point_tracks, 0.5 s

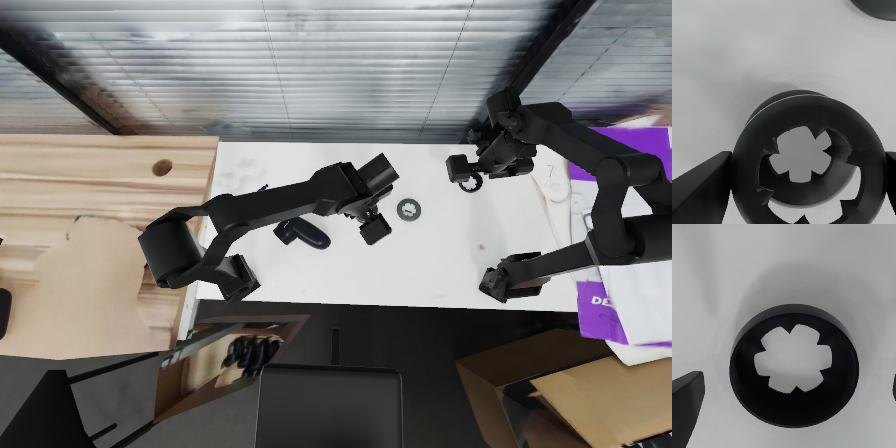R 357 -118 731, 3 25 97, 99 -11 0, 80. L 71 -38 705, 31 7 95, 51 83 -23, 57. Camera 723, -3 -24 -97
0: (499.9, 155.1, 0.615)
1: (456.0, 180.1, 0.731)
2: (494.8, 175.6, 0.731)
10: (352.4, 201.3, 0.591)
11: (373.3, 221.3, 0.696)
12: (356.5, 195.9, 0.714)

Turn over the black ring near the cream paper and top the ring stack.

0: (494.8, 159.5, 0.635)
1: (459.4, 182.4, 0.752)
2: (484.0, 179.6, 0.751)
10: (354.1, 202.2, 0.606)
11: (373.2, 220.3, 0.712)
12: (359.1, 198.6, 0.728)
